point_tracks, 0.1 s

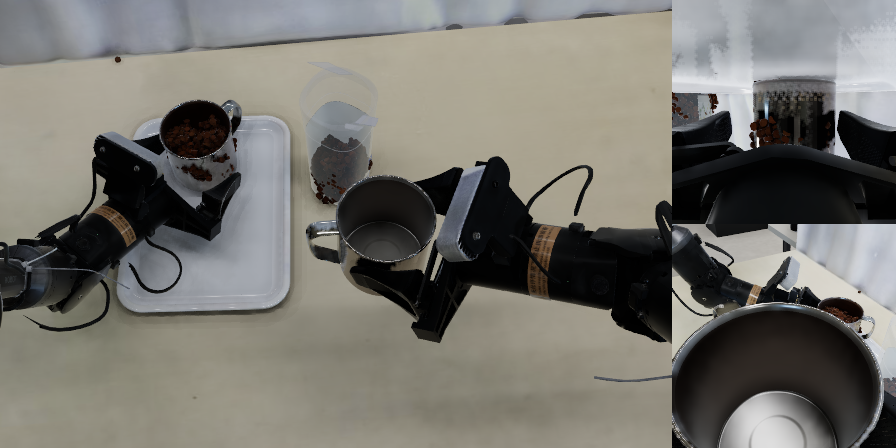R 42 10 691, -85 -13 51, 39 -82 43, 79. L -164 -71 937, 51 -56 66, -84 -48 25, 99. Camera 836, -1 -47 -88
0: (517.9, 255.8, 0.629)
1: (363.0, 283.5, 0.670)
2: (404.1, 189.5, 0.713)
10: (126.5, 219.6, 0.858)
11: (156.5, 140.5, 0.952)
12: (237.4, 186.7, 0.922)

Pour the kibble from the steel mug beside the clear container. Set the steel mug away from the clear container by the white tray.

0: (517.8, 255.8, 0.630)
1: (372.0, 262.9, 0.679)
2: (395.9, 208.3, 0.704)
10: (113.4, 232.1, 0.803)
11: (139.9, 140.7, 0.891)
12: (229.4, 191.6, 0.870)
